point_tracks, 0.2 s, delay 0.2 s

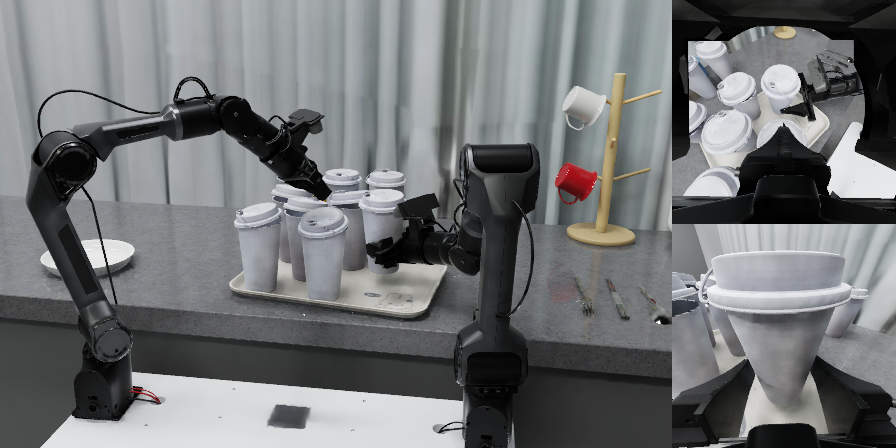R 96 38 1318, -59 -4 80, 79 -24 57, 68. L -26 -60 1211, 64 53 55, 49 27 -83, 0. Camera 513, 0 -95 -30
0: (430.6, 248.2, 1.222)
1: (368.8, 249.9, 1.293)
2: (403.1, 238.1, 1.343)
10: (273.5, 149.2, 1.145)
11: (323.6, 191.0, 1.203)
12: (318.2, 188.4, 1.220)

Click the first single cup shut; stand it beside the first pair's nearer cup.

0: (458.5, 221.2, 1.294)
1: (401.1, 220.6, 1.372)
2: (432.7, 212.1, 1.416)
10: (273.5, 153.0, 1.149)
11: (322.9, 195.4, 1.207)
12: (317.4, 192.9, 1.223)
